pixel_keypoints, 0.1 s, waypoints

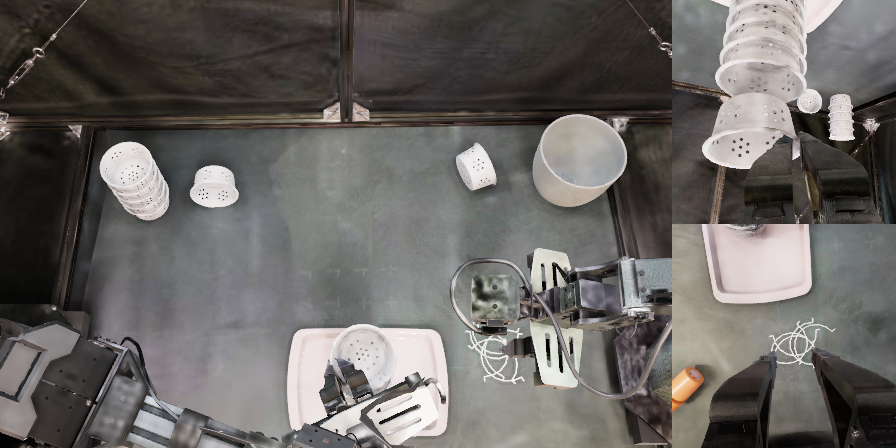R 209 135 810, -31 35 88, 8 -92 39, 26. L 3 161 735, -23 -32 92, -90 43 -7, 2. Camera 955, -1 -40 -92

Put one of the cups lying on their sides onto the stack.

R731633500670696499669635501 L530824509495730508509719508
